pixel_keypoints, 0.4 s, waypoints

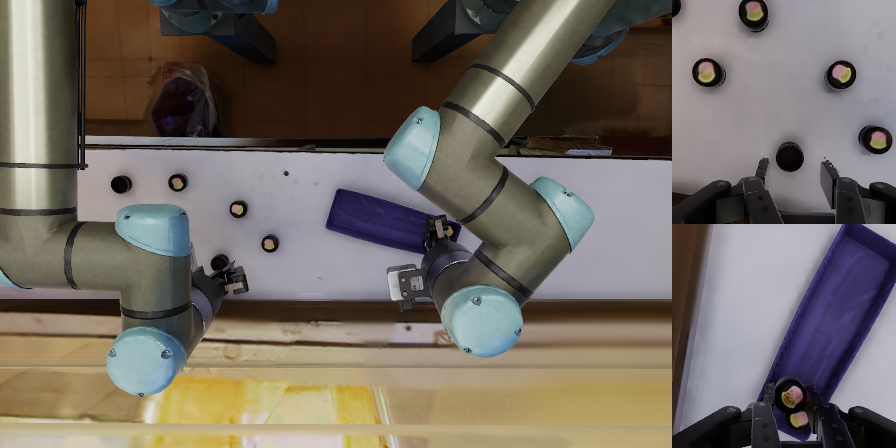R 158 36 818, 1 -21 98, -18 -96 -21, 29. L -198 80 832, 2 -21 98, 98 -17 -5, 48. Camera 848, -1 21 -98

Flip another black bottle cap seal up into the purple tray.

R612562511598540506596522513 L359605510401563509359573509
